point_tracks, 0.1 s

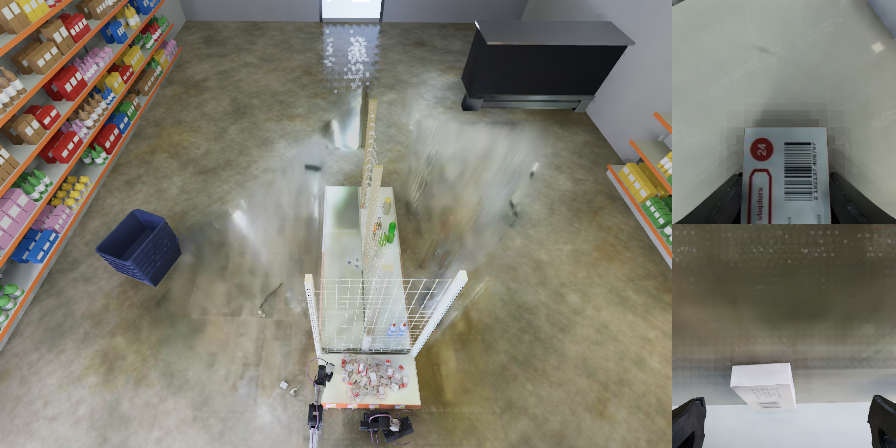R 265 1423 2428, 0 7 100, -100 -2 0, 74. L -53 1141 2512, 33 3 94, 86 41 -31, 36. Camera 2831, 0 -61 -79
0: (373.1, 422.1, 2.308)
1: (377.5, 413.5, 2.428)
2: (365.0, 413.2, 2.428)
10: (323.6, 377.2, 2.399)
11: (332.3, 372.8, 2.504)
12: (326.2, 368.8, 2.521)

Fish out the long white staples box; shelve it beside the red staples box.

0: (373.8, 422.2, 2.309)
1: (378.3, 413.5, 2.428)
2: (366.0, 413.3, 2.429)
10: (323.6, 377.6, 2.401)
11: (330.2, 372.2, 2.511)
12: (328.1, 370.8, 2.517)
